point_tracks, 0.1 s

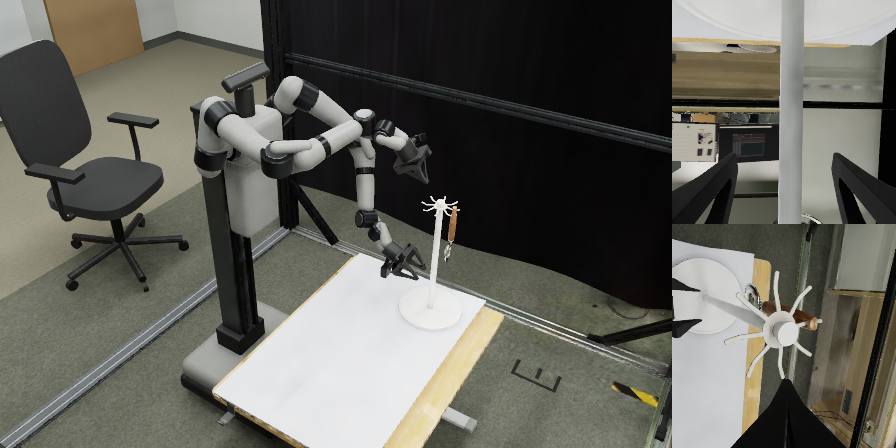R 262 -129 1774, 56 73 39, 75 -24 -62, 0. L 271 157 1982, 77 62 -13, 50 -48 72, 59. Camera 1393, 0 -83 -56
0: (404.4, 147.9, 1.727)
1: (422.8, 180.8, 1.780)
2: (428.6, 178.9, 1.768)
10: (390.3, 249.1, 1.997)
11: (424.0, 265.8, 2.011)
12: (414.2, 278.8, 1.954)

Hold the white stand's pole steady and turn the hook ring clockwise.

0: (403.5, 147.6, 1.722)
1: (421.8, 180.6, 1.776)
2: (427.5, 178.7, 1.763)
10: (387.9, 247.8, 2.002)
11: (421.8, 263.9, 2.016)
12: (412.0, 277.2, 1.958)
